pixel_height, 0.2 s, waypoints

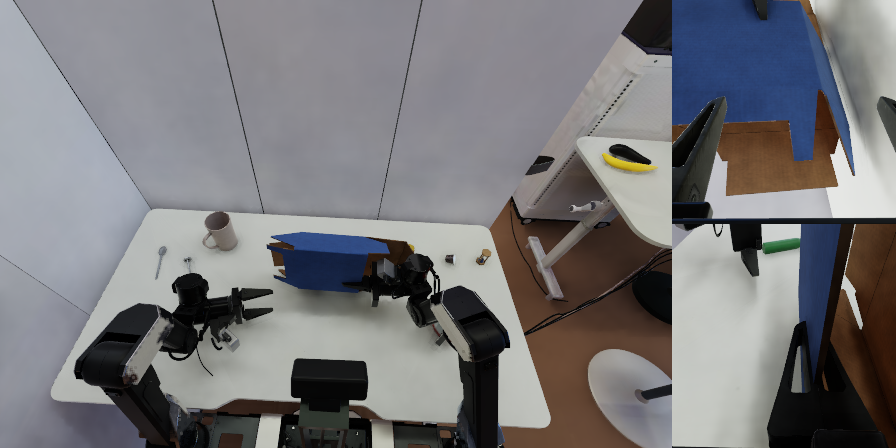R 48 736 386, -100 5 6, 5 -3 100, 2. L -153 749 337, 96 12 23, -12 99 -3, 96. Camera 853, 2 78 62, 100 -3 0

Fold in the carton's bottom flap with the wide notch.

R345294084496499498498 L267302104500500500501
